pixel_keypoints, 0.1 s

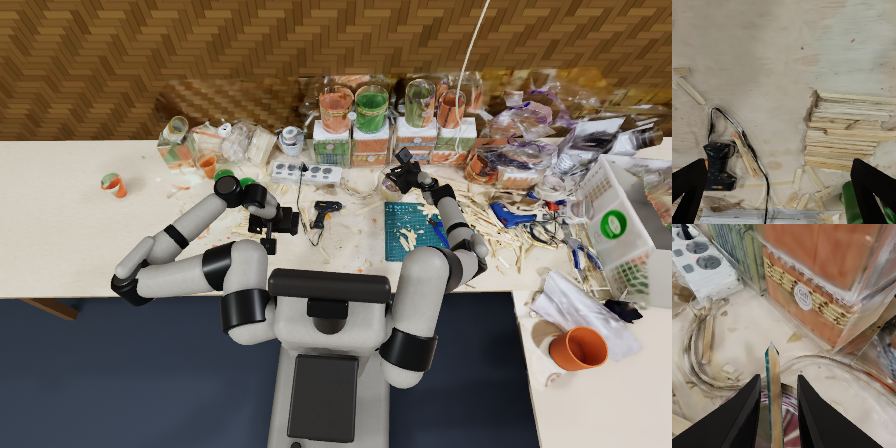R 187 -172 1365, -64 -25 73, 67 -66 36, 23. L -170 22 1154, 1 46 89, -100 -4 3, 89. Camera 1207, 0 -47 -88

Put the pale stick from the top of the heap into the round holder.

R583434498551432498560418500 L436482499
